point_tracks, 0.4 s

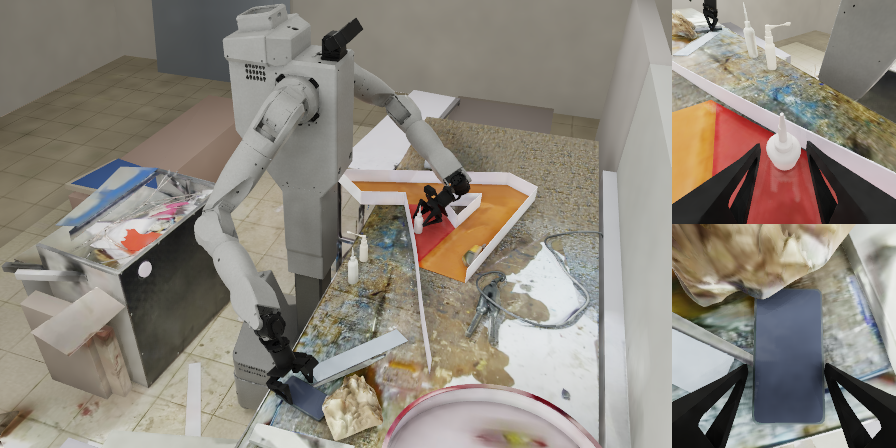R -100 457 1637, 38 88 27, -58 46 -67, 90. L 320 -15 2264, -75 65 -11, -52 -48 71, 55. Base. Head 0 54. Camera 1322, 0 -83 -56
0: (281.9, 354.0, 1.604)
1: (311.6, 377.3, 1.674)
2: (287.0, 403.0, 1.600)
10: (443.1, 199.7, 2.277)
11: (414.0, 215.4, 2.291)
12: (426.3, 224.9, 2.238)
base: (0.000, 0.000, 0.000)
head: (0.000, 0.950)

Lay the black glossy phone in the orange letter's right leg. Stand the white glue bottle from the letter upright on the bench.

0: (282.1, 354.4, 1.607)
1: (306.4, 383.4, 1.660)
2: (292.7, 397.5, 1.619)
10: (442.2, 200.5, 2.278)
11: (417.3, 219.4, 2.273)
12: (420.5, 221.9, 2.259)
